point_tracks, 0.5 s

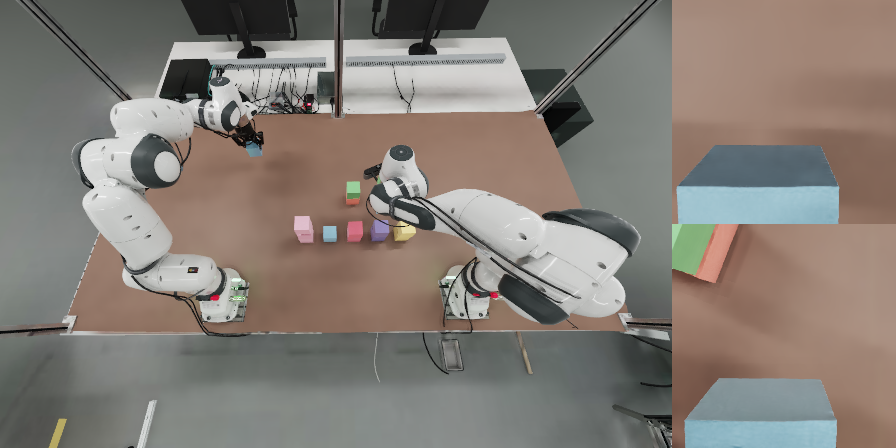R 200 -92 987, 1 34 94, 90 -41 14, 54. L -405 -374 1109, 0 36 93, 100 -9 3, 53. Camera 1031, 0 -36 -93
0: (386.7, 190.0, 0.874)
1: (373.9, 206.6, 0.982)
2: (388.4, 200.0, 0.992)
10: (245.2, 130.5, 0.997)
11: (261.8, 148.1, 1.110)
12: (247.0, 149.2, 1.108)

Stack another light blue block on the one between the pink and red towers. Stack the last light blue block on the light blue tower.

0: (372.5, 190.8, 0.822)
1: (365.5, 207.5, 0.930)
2: (371.1, 202.5, 0.938)
10: (245.2, 130.5, 0.997)
11: (257.7, 148.4, 1.110)
12: (251.1, 148.9, 1.109)
